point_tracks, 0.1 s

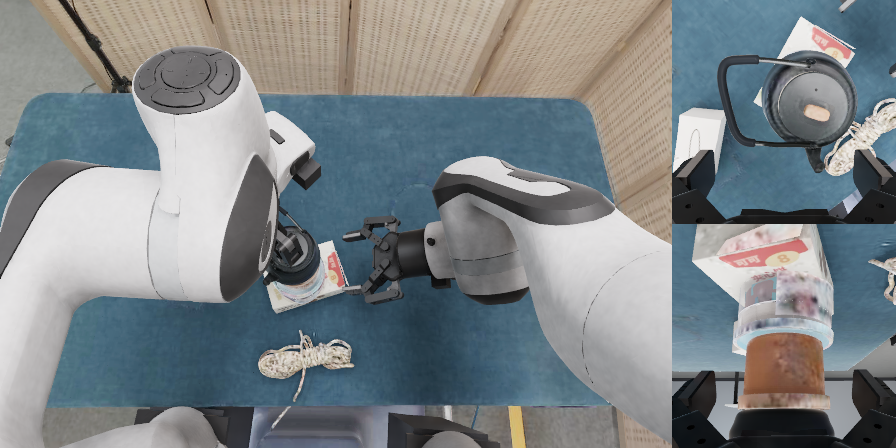R 21 69 717, -85 18 50, -1 94 -35, 85. L -105 15 577, -2 34 94, 74 64 -22, 85. Camera 850, 1 -35 -94
0: (412.1, 254.0, 0.657)
1: (347.8, 235.3, 0.735)
2: (347.8, 293.2, 0.698)
10: (246.0, 200.8, 0.465)
11: (288.2, 258.8, 0.566)
12: (236.2, 211.2, 0.589)

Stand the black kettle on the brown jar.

0: (411.7, 253.5, 0.659)
1: (347.5, 235.1, 0.737)
2: (347.8, 293.0, 0.700)
10: (245.9, 200.6, 0.465)
11: (288.2, 258.9, 0.566)
12: (236.2, 211.2, 0.589)
